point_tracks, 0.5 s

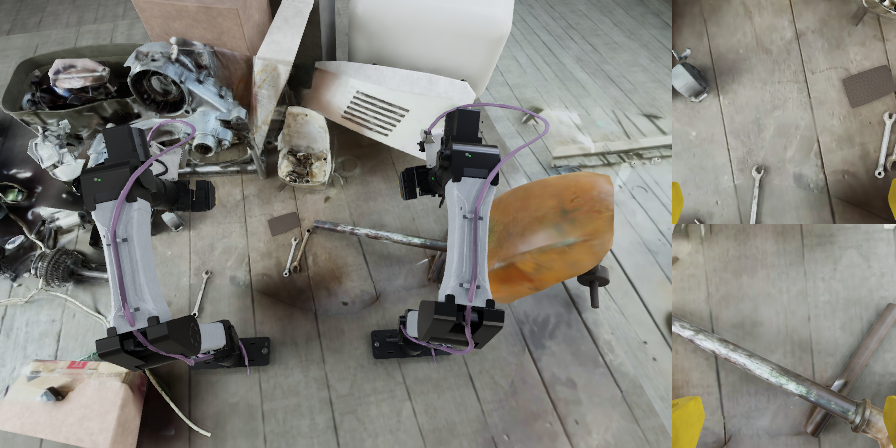R 206 -86 765, -2 3 100, 99 -14 3, 85. L -328 -55 745, 1 1 100, 100 -4 -1, 94. Camera 932, -2 -48 -88
0: (447.7, 176.2, 0.645)
1: (405.6, 188.6, 0.763)
2: (451.9, 182.4, 0.766)
10: (154.7, 192.8, 0.625)
11: (210.8, 197.6, 0.745)
12: (158.3, 199.6, 0.746)

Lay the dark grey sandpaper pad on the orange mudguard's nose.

0: (418.9, 170.9, 0.705)
1: (378.1, 193.9, 0.808)
2: (412.9, 174.1, 0.834)
